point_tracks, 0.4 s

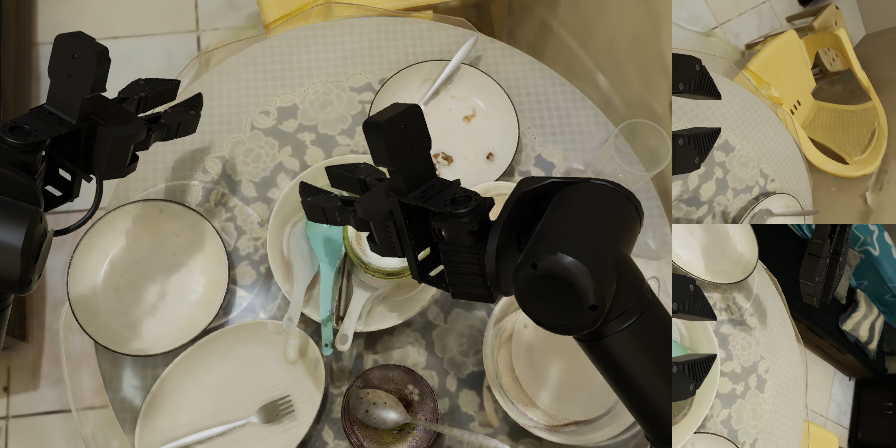R -15 -44 858, -56 -22 80, 77 -50 40, 32. L -183 -148 884, 40 -40 83, 84 51 -16, 27. Camera 954, 0 -31 -95
0: (386.8, 207.5, 0.762)
1: (304.8, 197.1, 0.848)
2: (340.1, 175.4, 0.869)
10: (116.7, 128.3, 0.785)
11: (197.8, 108.6, 0.880)
12: (165.4, 89.3, 0.888)

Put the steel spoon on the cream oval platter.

0: (405.7, 180.1, 0.773)
1: (328.6, 156.6, 0.860)
2: (367.8, 143.8, 0.880)
10: (116.6, 128.3, 0.785)
11: (197.4, 108.3, 0.881)
12: (166.0, 89.6, 0.888)
